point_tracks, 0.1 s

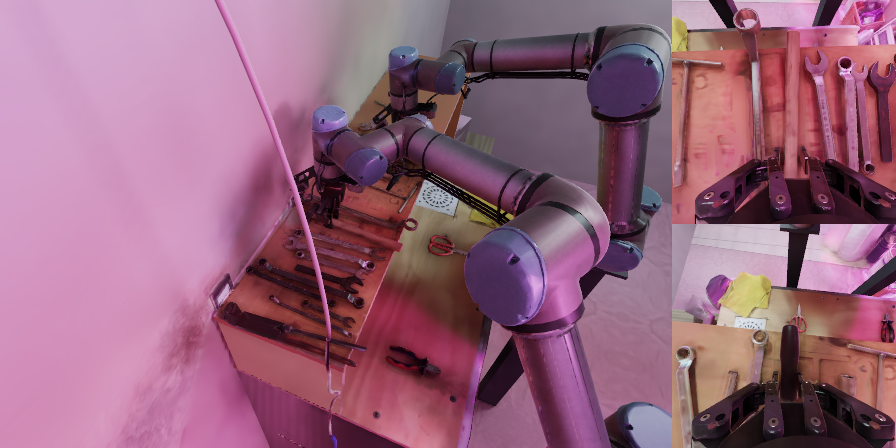R 212 -213 1263, 13 70 70, -30 70 -64, 30. L -13 -12 1085, 0 68 74, -43 66 -61, 35. Camera 1092, 0 -67 -74
0: (404.5, 120.5, 1.178)
1: (406.6, 150.0, 1.279)
2: (403.4, 159.6, 1.247)
10: (330.7, 185.5, 0.997)
11: (326.5, 226.3, 1.068)
12: (335.6, 212.7, 1.102)

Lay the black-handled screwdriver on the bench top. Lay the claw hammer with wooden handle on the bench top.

0: (404.4, 120.5, 1.179)
1: (405.6, 152.9, 1.269)
2: (404.4, 156.7, 1.256)
10: (331.1, 185.9, 0.997)
11: (329.9, 222.3, 1.079)
12: (333.2, 217.3, 1.091)
